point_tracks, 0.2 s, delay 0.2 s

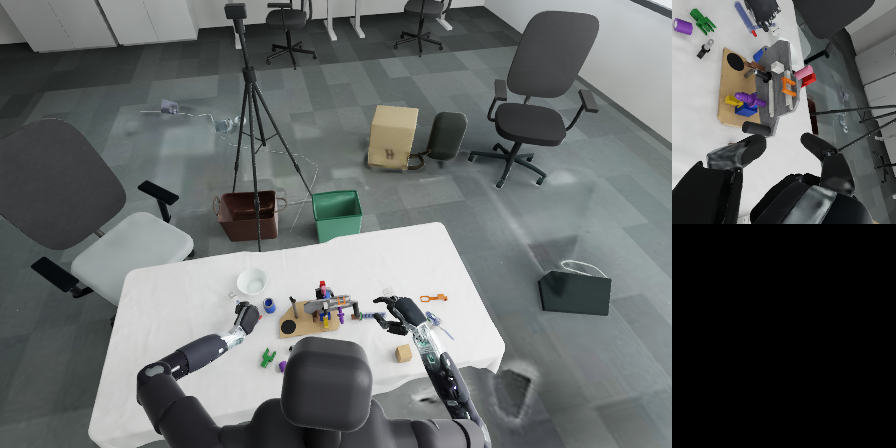R 121 256 994, -75 -5 66, -4 -99 -12, 32, tips 17 14 127, 21 75 147, 6 38 86, -11 34 83, -29 33 81. L -331 314 1195, -41 -25 88, 72 -67 15, 9, tips -34 18 128, -31 62 143, -11 34 84, 6 36 82, 22 39 80. Camera 1186, 0 -63 -78
0: (411.7, 318.2, 0.915)
1: (376.2, 316.8, 0.997)
2: (375.8, 300.2, 0.991)
3: (0.017, 0.014, 0.127)
4: (0.021, 0.075, 0.147)
5: (0.006, 0.038, 0.086)
6: (-0.011, 0.034, 0.083)
7: (-0.029, 0.033, 0.081)
10: (251.1, 327.5, 1.090)
11: (248.1, 307.3, 1.197)
12: (241.9, 313.0, 1.193)
13: (-0.034, 0.018, 0.128)
14: (-0.031, 0.062, 0.143)
15: (-0.011, 0.034, 0.084)
16: (0.006, 0.036, 0.082)
17: (0.022, 0.039, 0.080)

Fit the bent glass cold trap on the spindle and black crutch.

0: (367.6, 297.8, 0.918)
1: (340.2, 317.0, 0.982)
2: (332.1, 302.8, 0.982)
4: (0.021, 0.076, 0.147)
10: (245.3, 336.0, 0.996)
11: (255.9, 320.0, 1.115)
12: (252.4, 324.7, 1.116)
